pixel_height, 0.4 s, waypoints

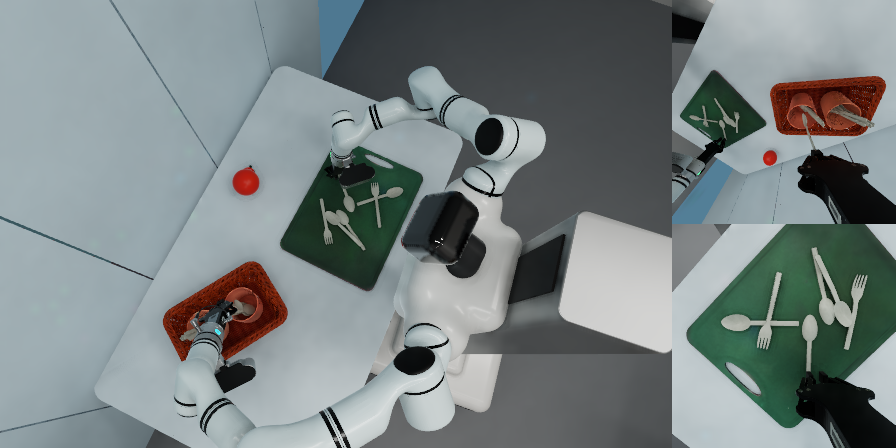R 9 1269 539, -2 100 5, -95 0 -31, 17. L -279 1071 116, -11 84 54, -88 18 -45, 1. Camera 1312, 0 96 29, 100 0 0

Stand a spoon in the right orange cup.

R341178026500500500499 L229304203500500499499
